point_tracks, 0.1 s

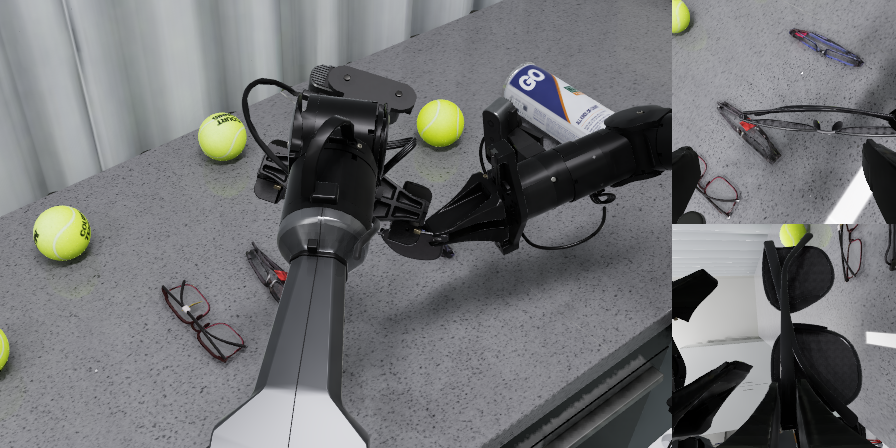R 105 4 835, -91 40 -13, 19 66 73, 8. L 6 -20 795, 0 16 99, 95 30 -5, 99. Camera 724, 0 -74 -67
0: (546.5, 180.2, 0.850)
1: (440.0, 218.6, 0.824)
2: (442.7, 236.7, 0.845)
10: (343.2, 175.1, 0.676)
11: (402.2, 222.1, 0.792)
12: (282.8, 184.1, 0.798)

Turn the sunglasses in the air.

0: (546.5, 180.2, 0.850)
1: (440.4, 221.2, 0.827)
2: (442.3, 234.3, 0.842)
10: (319.1, 150.2, 0.697)
11: (380.9, 201.1, 0.812)
12: (264.2, 164.4, 0.819)
